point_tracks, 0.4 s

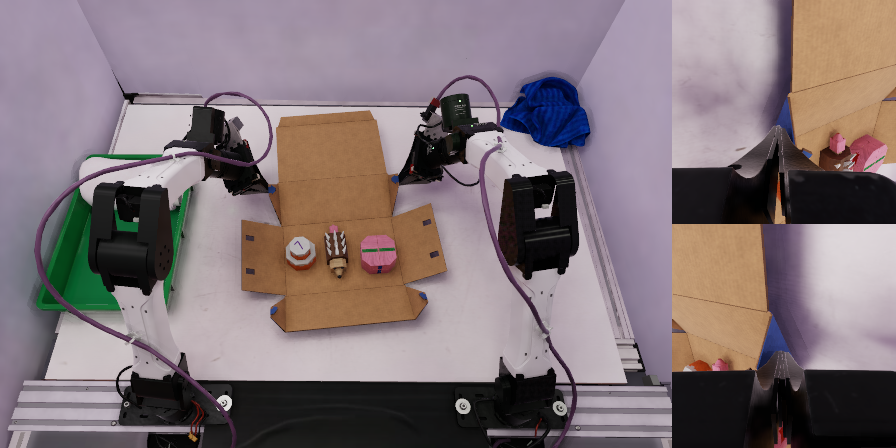R 144 -104 1089, -56 8 83, 81 25 52, 0. L -155 -84 1075, 49 0 87, 82 -36 -45, 0. Camera 943, 0 -52 -85
0: (439.6, 168.6, 0.990)
1: (397.1, 176.4, 1.084)
2: (403.7, 179.1, 1.094)
10: (229.1, 181.8, 0.971)
11: (269.3, 184.3, 1.071)
12: (262.5, 187.8, 1.080)

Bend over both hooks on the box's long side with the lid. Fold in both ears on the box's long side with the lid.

0: (440.0, 168.6, 0.990)
1: (397.8, 176.4, 1.085)
2: (404.5, 179.0, 1.096)
10: (227.6, 182.4, 0.974)
11: (266.7, 185.2, 1.076)
12: (259.8, 188.8, 1.085)
